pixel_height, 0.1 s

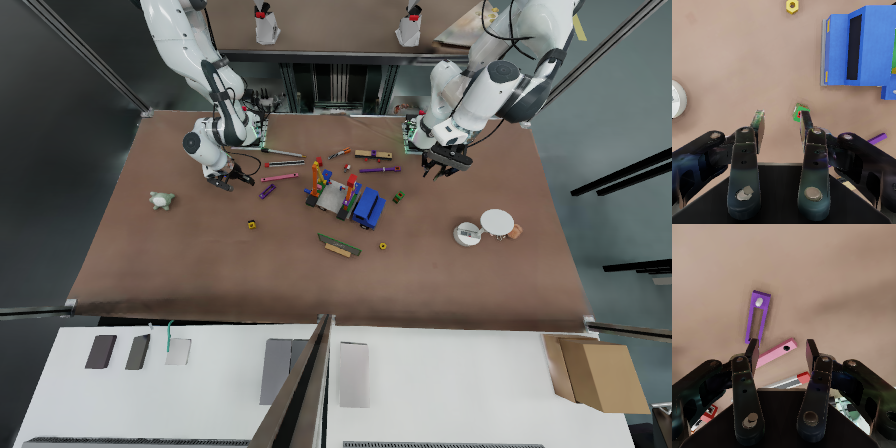R -433 933 533, 14 98 14, -89 7 45, 50. L 352 687 419, -9 98 -18, -90 0 44, 32. Camera 1053, 0 95 31, 100 0 0

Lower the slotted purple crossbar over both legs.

R251187102506514500499 L430175365
